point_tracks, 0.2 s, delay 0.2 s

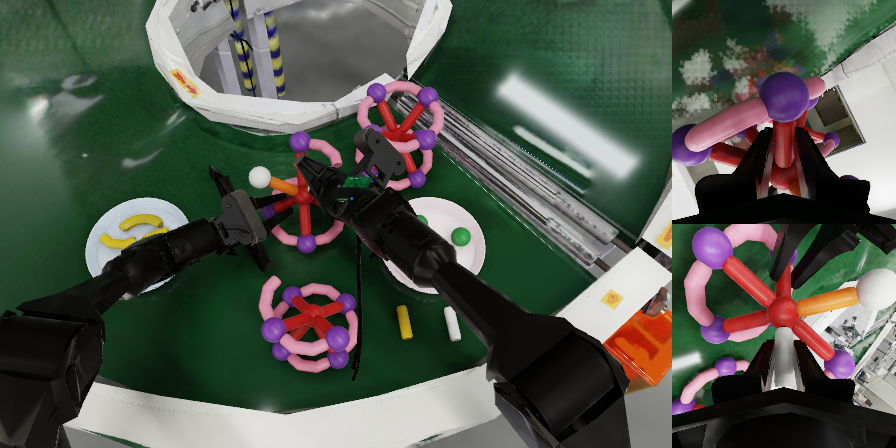R -24 -61 828, -35 -25 90, -68 -60 -43, 17. L -86 -33 885, 74 -40 54, -45 -89 -5, 17. Camera 838, -1 -44 -90
0: (349.1, 201.6, 0.719)
1: (328.8, 192.9, 0.835)
2: (312.6, 178.1, 0.820)
10: (224.3, 233.6, 0.821)
11: (280.1, 194.3, 0.884)
12: (290.1, 214.0, 0.886)

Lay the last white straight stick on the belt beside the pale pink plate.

0: (355.4, 195.9, 0.692)
1: (329.3, 182.0, 0.804)
2: (320.5, 173.6, 0.795)
10: (217.9, 233.4, 0.830)
11: (273.9, 199.0, 0.899)
12: (279.4, 209.3, 0.900)
